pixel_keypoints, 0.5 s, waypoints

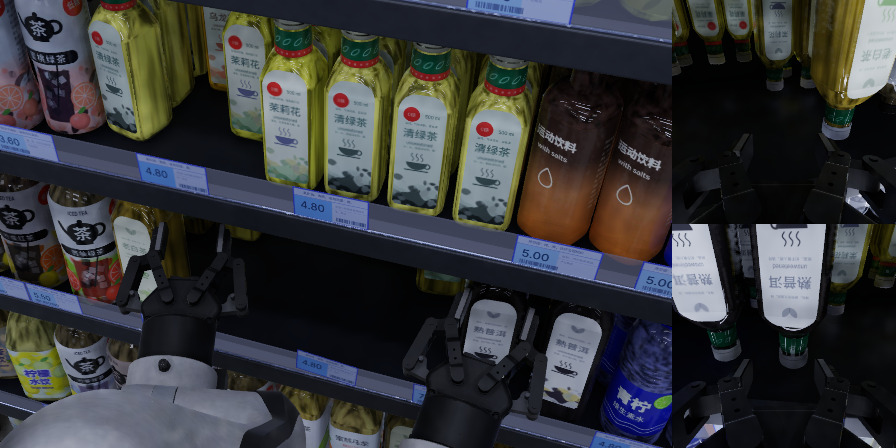R 160 90 839, 38 -81 44, -92 -28 27, 56. L -158 15 919, 3 -85 52, -100 -3 1, 56. Camera 809, 0 -72 -70

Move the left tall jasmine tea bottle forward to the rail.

R719862451791711455707674458 L353661508331512506396512508
